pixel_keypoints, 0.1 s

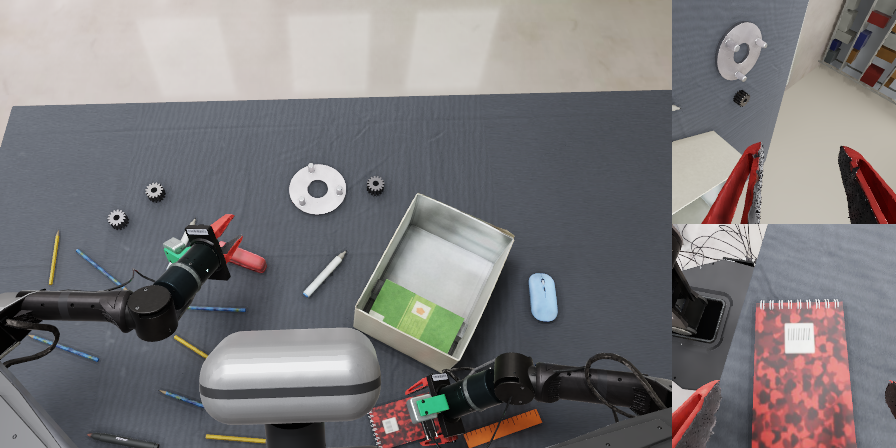R 159 368 1082, -61 48 63, -25 -87 42, 89. L -190 11 1029, 36 -54 76, -21 -84 -50, 38. Camera 1208, 0 -43 -90

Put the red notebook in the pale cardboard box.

R627759505590832504572740506 L361567500392486499401530501
